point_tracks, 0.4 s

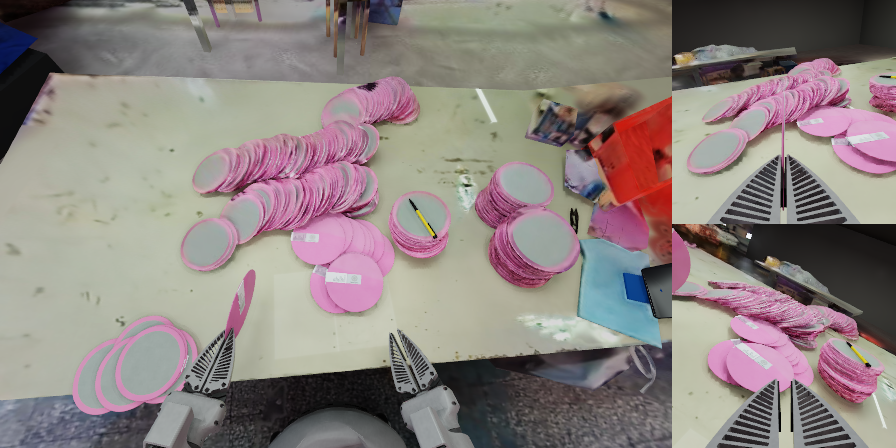R 136 250 587, -25 -64 72, 84 -51 -16, 12. L -223 231 554, 14 -63 76, 97 24 2, 2. Base. Camera 777, 2 -45 -89
0: (424.5, 398.7, 0.500)
1: (391.2, 341.0, 0.590)
2: (404.0, 334.6, 0.585)
10: (197.8, 401.2, 0.462)
11: (233.8, 336.5, 0.554)
12: (223.3, 334.1, 0.553)
base: (0.000, 0.000, 0.000)

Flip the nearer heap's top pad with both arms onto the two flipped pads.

0: (424.6, 399.2, 0.501)
1: (391.3, 341.6, 0.590)
2: (404.1, 335.1, 0.585)
10: (138.9, 434.8, 0.456)
11: (180.7, 362.1, 0.546)
12: (171.2, 358.8, 0.537)
